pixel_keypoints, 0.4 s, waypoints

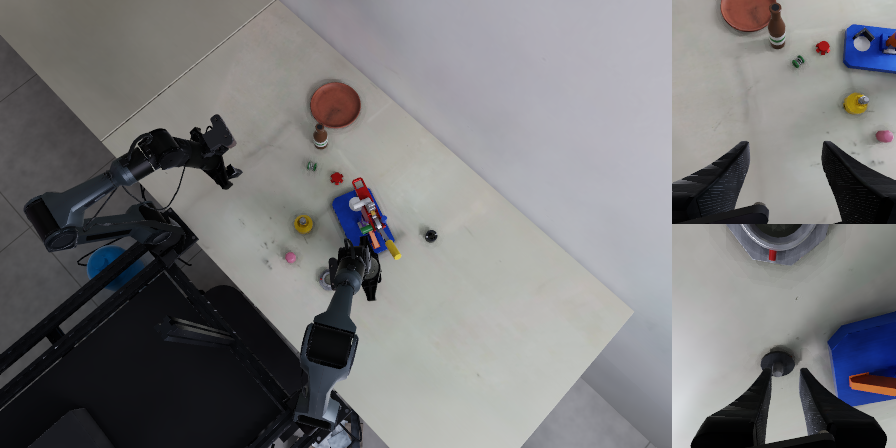R 97 126 1318, 26 22 94, -10 -96 25, 25. L -255 -151 1199, 41 0 91, 52 83 -23, 65. Camera 1337, 0 -27 -96

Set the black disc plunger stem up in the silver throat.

R528564508539586507537565506 L362397500402426501387388499
